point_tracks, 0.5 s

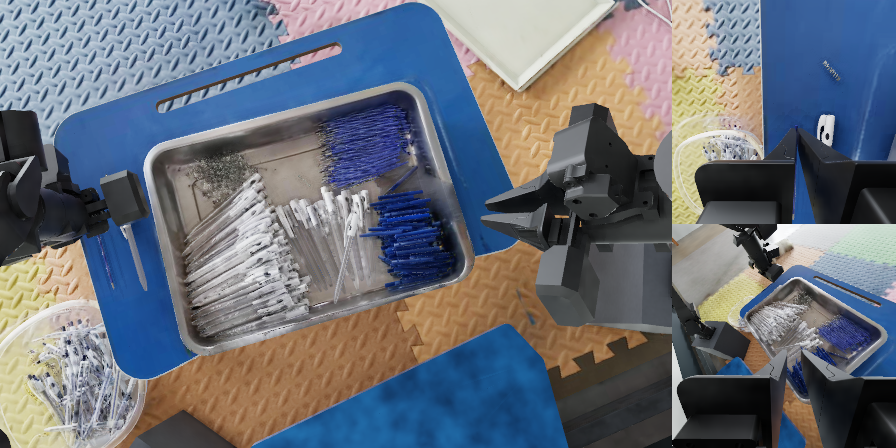R 146 -9 498, -76 3 65, 34 -83 44, 13. L -331 -3 741, -6 5 100, 94 -33 7, 0. Camera 761, 0 -17 -98
0: (646.2, 206.7, 0.419)
1: (493.1, 228.7, 0.490)
2: (500.8, 198.8, 0.505)
10: (49.4, 216.2, 0.621)
11: (98.1, 219.2, 0.741)
12: (83.6, 224.2, 0.740)

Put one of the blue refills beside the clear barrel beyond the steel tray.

0: (645.9, 206.5, 0.420)
1: (492.8, 229.0, 0.490)
2: (500.7, 198.3, 0.505)
10: (58.0, 219.8, 0.638)
11: (109.2, 220.5, 0.759)
12: (85.1, 228.8, 0.757)
